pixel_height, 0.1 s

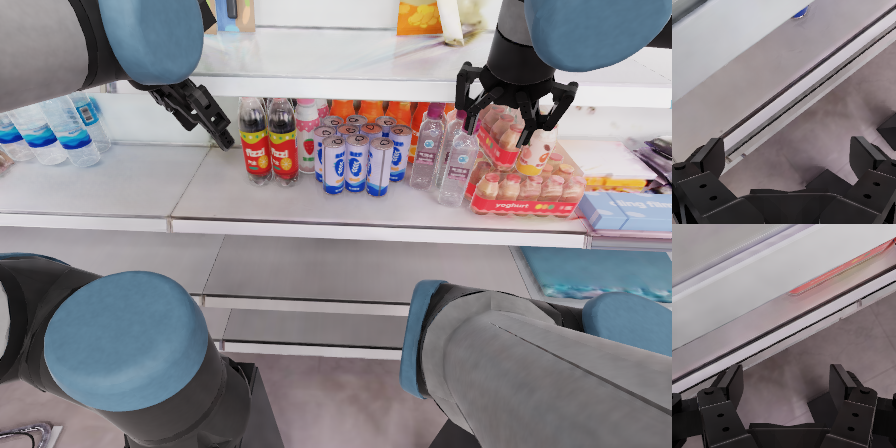R 235 240 453, 15 95 29, 87 1 -50, 60. L -188 254 464, 24 93 28, 77 0 -64, 85. Camera 501, 1 69 73, 100 -1 0

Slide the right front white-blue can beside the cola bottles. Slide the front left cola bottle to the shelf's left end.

R453148218533474484499 L209160189527495479490
